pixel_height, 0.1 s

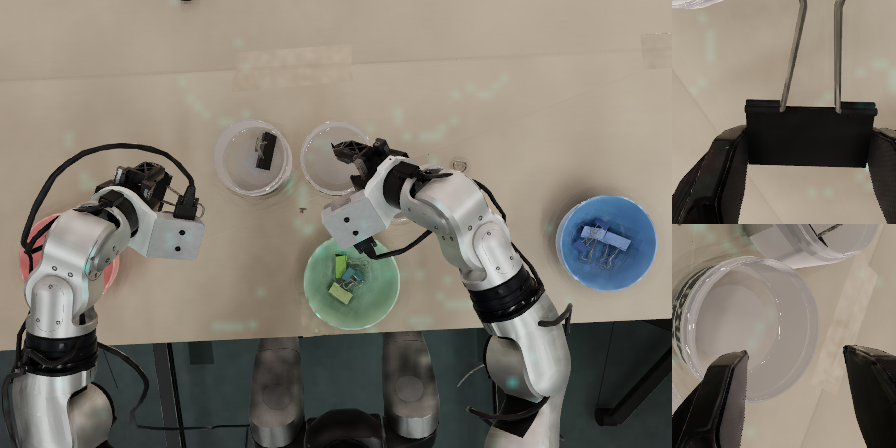R 12 607 58, -54 79 28, -44 -55 71, 42. L -234 622 31, 1 95 32, -40 30 -87, 50. Camera 722, -1 100 -2, 100 1 0

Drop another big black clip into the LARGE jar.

R398176112501475467501 L168179113514476467458
